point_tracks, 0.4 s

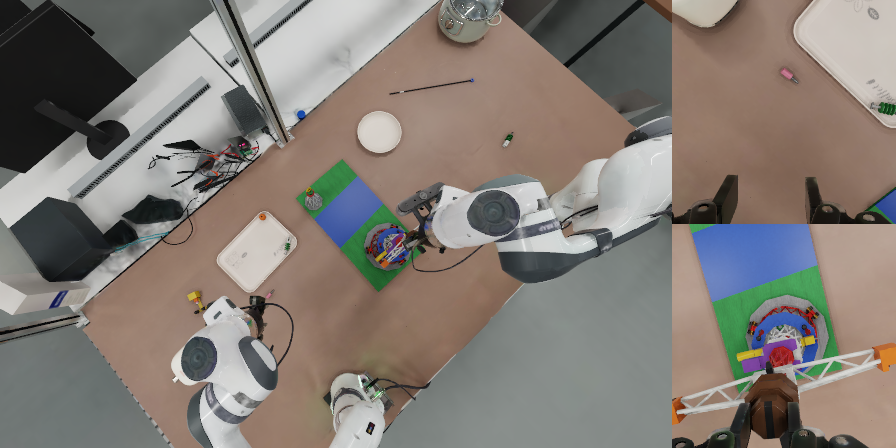R 225 38 743, -3 16 99, 88 -47 10, 26. L -215 272 809, 4 13 99, 0 -99 13, 45. Camera 1181, 0 -14 -99
0: (434.8, 232.2, 0.625)
1: (410.8, 242.0, 0.741)
2: (425.0, 234.0, 0.746)
10: (249.7, 324.6, 0.690)
11: (264.5, 303.7, 0.813)
12: (263.7, 326.4, 0.804)

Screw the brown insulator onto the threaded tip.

0: (434.9, 232.2, 0.625)
1: (414.5, 238.8, 0.743)
2: (421.3, 236.7, 0.744)
10: (249.8, 324.6, 0.690)
11: (264.5, 303.7, 0.813)
12: (263.8, 326.4, 0.804)
